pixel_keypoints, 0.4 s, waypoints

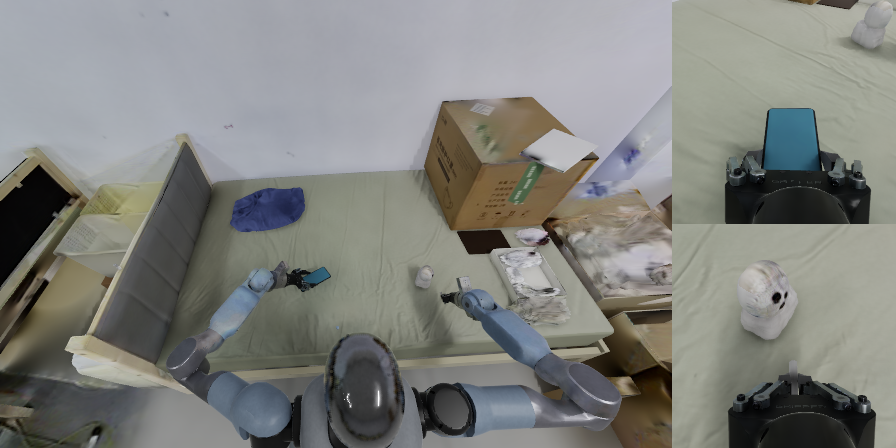R 492 332 1255, -4 19 98, 99 -12 6, 10. L -109 262 1303, 65 13 75, 52 64 -56, 71. Camera 1261, -2 -64 -77

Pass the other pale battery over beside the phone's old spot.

R584588504571588502574586503 L426576419451576443444566423
